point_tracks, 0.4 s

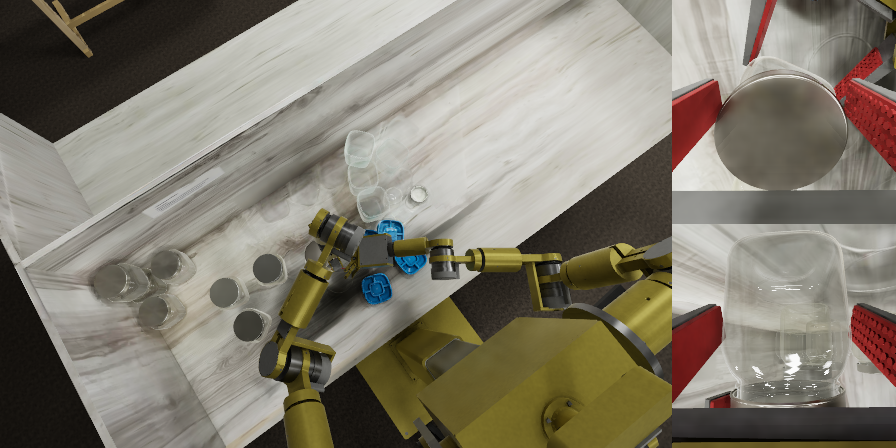R -19 100 1202, -86 13 49, 3 97 -22, 80. L -26 78 1151, 3 23 97, 47 86 -22, 78. Camera 1257, 0 -22 -98
0: (364.6, 252.5, 1.144)
1: (329.4, 240.5, 1.214)
2: (330.1, 272.5, 1.191)
10: (325.2, 242.8, 1.035)
11: (335.1, 264.7, 1.141)
12: (319.8, 236.0, 1.162)

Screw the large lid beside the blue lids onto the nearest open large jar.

0: (364.6, 252.4, 1.144)
1: (329.4, 242.4, 1.212)
2: (330.1, 270.4, 1.193)
10: (325.7, 243.6, 1.034)
11: (332.7, 264.9, 1.141)
12: (323.0, 238.0, 1.161)
